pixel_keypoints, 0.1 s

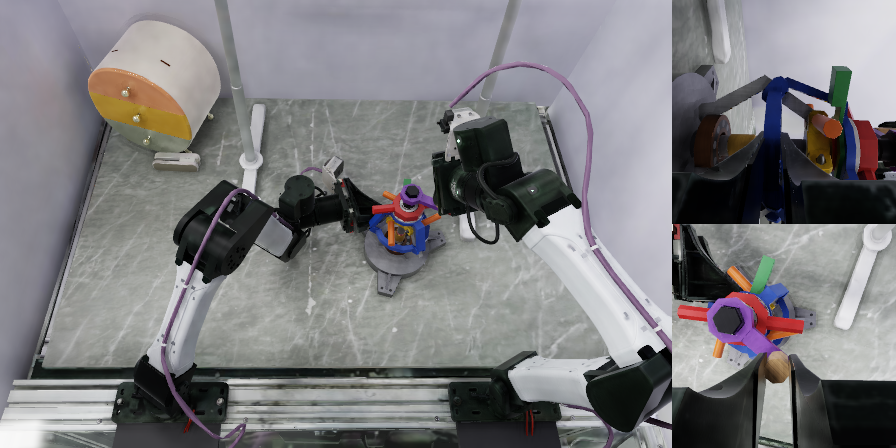R 186 -51 849, -20 -24 95, 96 -22 15, 18. L 101 -23 1007, 96 -21 17, 4 -51 -86, 12. Camera 954, 4 -51 -86

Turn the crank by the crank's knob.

R639482498600464500611460497 L493501500550479505548487495
